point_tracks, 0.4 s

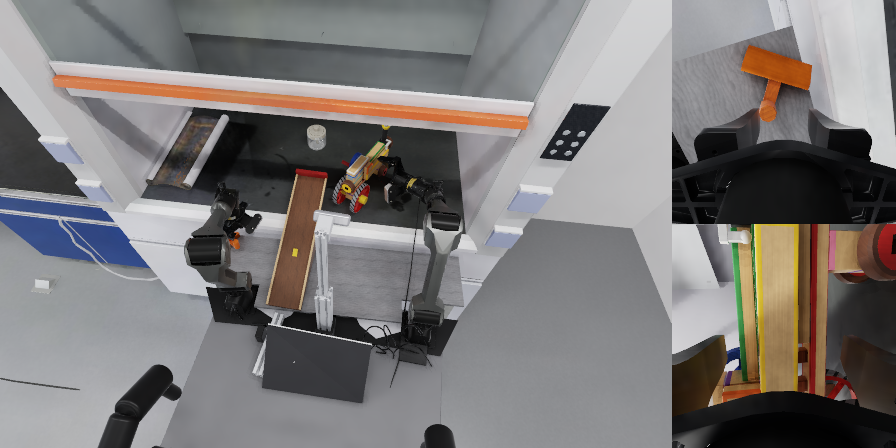R 169 -202 1354, -69 -48 55, 12 67 74, 86. L -357 27 1300, -14 48 87, 39 -78 49, 47. Camera 1108, 1 -58 -82
0: (408.0, 182.5, 1.288)
1: (381.6, 157.4, 1.315)
2: (382.6, 179.8, 1.392)
10: (231.2, 214.6, 1.196)
11: (239.8, 224.1, 1.317)
12: (229.9, 239.1, 1.284)

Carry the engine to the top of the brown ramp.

0: (408.1, 182.5, 1.288)
1: (381.7, 157.4, 1.315)
2: (382.6, 179.7, 1.392)
10: (232.3, 218.1, 1.207)
11: (240.5, 230.6, 1.324)
12: (230.3, 245.0, 1.285)
